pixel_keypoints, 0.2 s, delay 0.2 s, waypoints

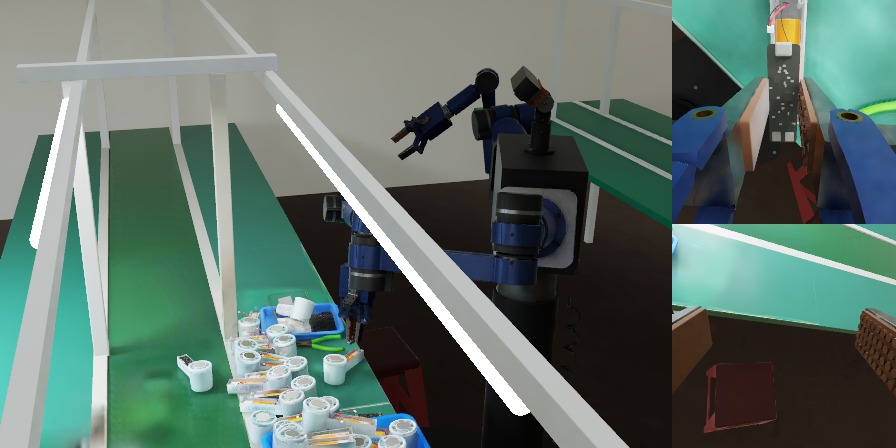R 181 -224 2465, -77 56 32, -18 -66 73, 75. L 46 278 2073, -6 96 27, -87 -19 46, 17. Base. Camera 1104, 0 -93 -37

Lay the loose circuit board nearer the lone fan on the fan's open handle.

R592353500564403500557375500 L520603500513667499522671501 B500500500
